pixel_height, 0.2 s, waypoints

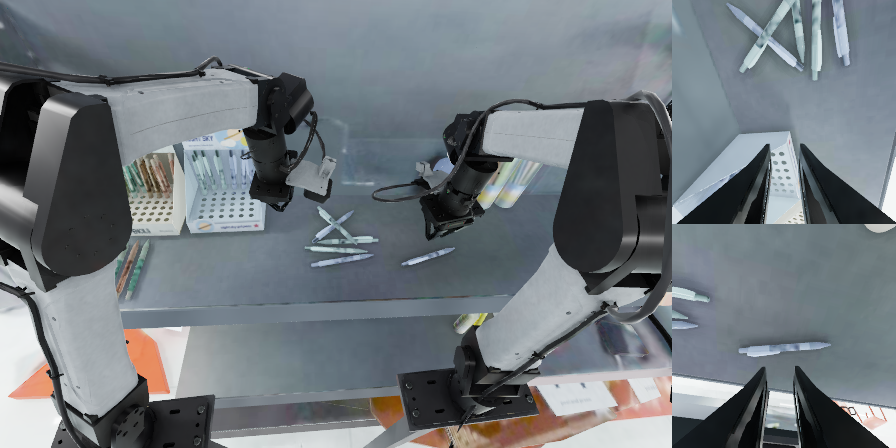R 227 497 394, -6 100 3, 95 5 31, 27. L -83 452 426, 4 98 18, -10 18 -98, 27. Camera 565, 4 77 63, 100 -5 0

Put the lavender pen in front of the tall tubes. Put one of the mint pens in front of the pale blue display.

R446231083505610513501 L337202093499576509501
